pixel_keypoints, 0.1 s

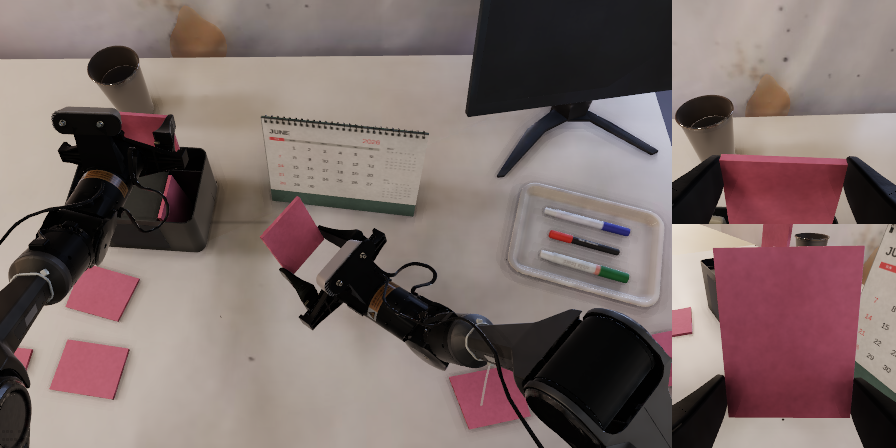R -41 43 796, -74 -42 52, 63 -71 31, 75. L -272 -140 779, 8 -70 71, 100 6 -5, 75. Camera 849, -2 -44 -90

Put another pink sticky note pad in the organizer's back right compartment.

R523596496436565481474499480 L280409515340331512283326511
